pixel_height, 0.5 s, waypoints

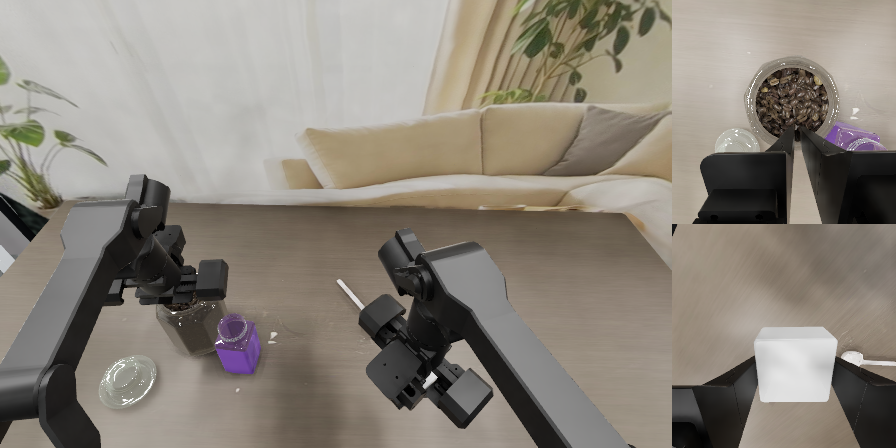R 120 526 223, 0 100 0, -64 0 77, 54. L -259 525 351, -3 97 25, 100 1 8, 4. Camera 686, 1 70 72, 100 -2 0

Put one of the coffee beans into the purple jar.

R412375160500500500459 L197304163500496500496
